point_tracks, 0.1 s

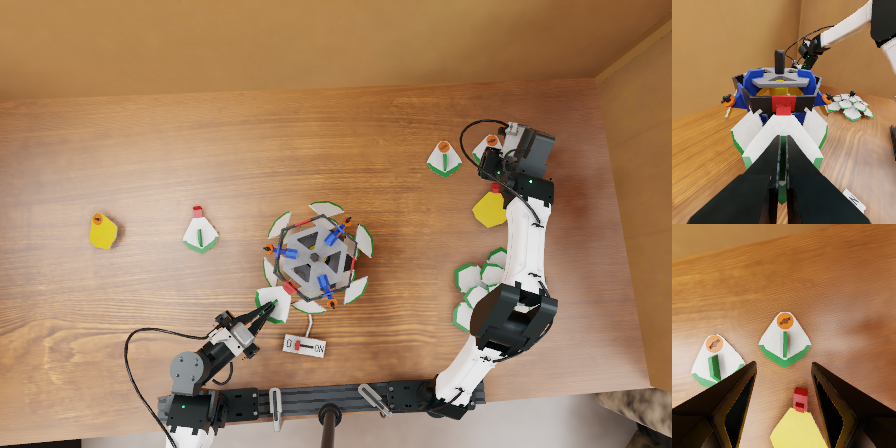R 378 -151 1071, 9 -38 92, 98 19 -2, 56. L -134 166 914, 73 -64 23, 67 74 -9, 5. Camera 1115, 1 -12 -99
0: (512.3, 173.1, 0.960)
1: (482.4, 155.9, 1.071)
2: (514.7, 162.0, 1.070)
10: (220.5, 350.3, 0.887)
11: (272.6, 312.7, 0.913)
12: (264.2, 303.0, 0.916)

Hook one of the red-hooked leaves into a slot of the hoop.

0: (512.3, 173.1, 0.960)
1: (482.4, 155.8, 1.071)
2: (514.8, 162.0, 1.070)
10: (231.7, 360.3, 0.885)
11: (276.2, 313.9, 0.913)
12: (268.5, 307.5, 0.915)
